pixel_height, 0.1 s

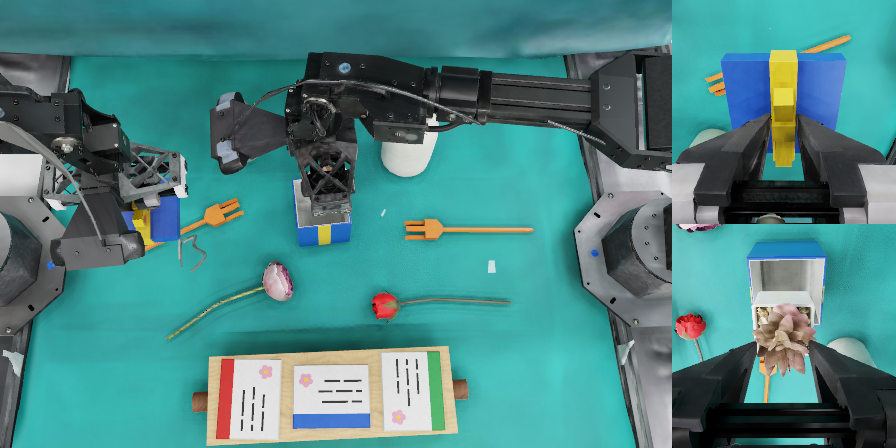R 0 653 295, 3 100 0, -10 0 100, 39. L -239 669 262, 1 100 0, -99 1 -11, 18. Camera 827, 1 94 33, 100 -2 0

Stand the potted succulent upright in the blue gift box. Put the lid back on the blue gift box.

R325174171500500503461 L141204156500500501485
